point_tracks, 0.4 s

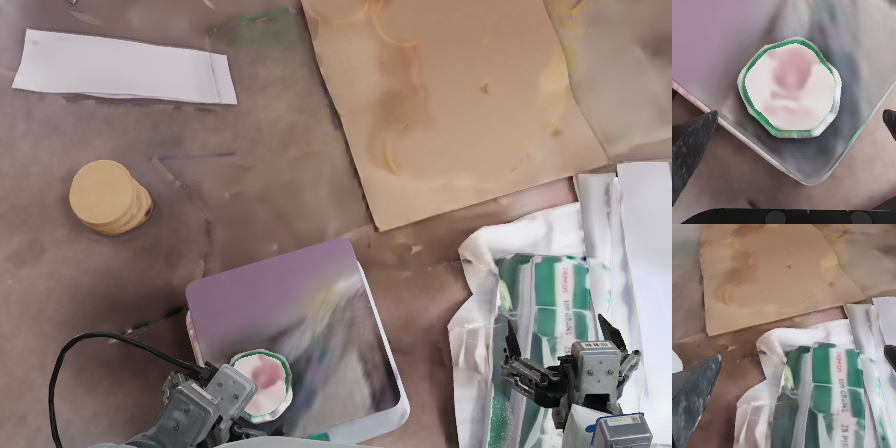R 246 107 971, -5 -62 78, 100 -7 1, 101. L -104 203 993, 27 -10 96, 82 54 -17, 101. Camera 1192, 0 -30 -96
0: (582.6, 401.8, 0.877)
1: (500.2, 322.1, 0.970)
2: (607.1, 314.7, 0.971)
10: (202.7, 434.4, 0.878)
11: (288.8, 430.0, 0.982)
12: (204.5, 369.2, 1.003)

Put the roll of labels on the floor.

10: (211.3, 424.6, 0.908)
11: (294.2, 421.3, 1.012)
12: (212.1, 362.6, 1.034)
